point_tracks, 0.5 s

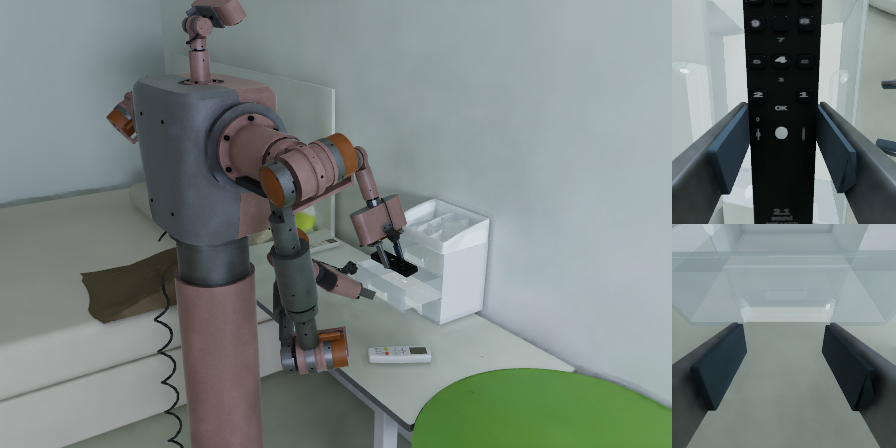R 71 172 1664, 71 31 63, 56 29 -78, 52. L 150 95 1688, 33 92 23, -81 40 -43, 40. Camera 837, 0 -94 -34
0: (330.2, 278.3, 1.589)
1: (355.5, 285.1, 1.692)
2: (371.9, 295.4, 1.636)
10: (378.8, 218.1, 1.661)
11: (384.2, 264.8, 1.675)
12: (401.7, 255.3, 1.701)

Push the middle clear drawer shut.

0: (332.0, 279.1, 1.589)
1: (357.4, 286.0, 1.691)
2: (373.7, 296.4, 1.635)
10: (380.2, 227.9, 1.676)
11: (391.3, 270.9, 1.699)
12: (397.1, 267.7, 1.708)
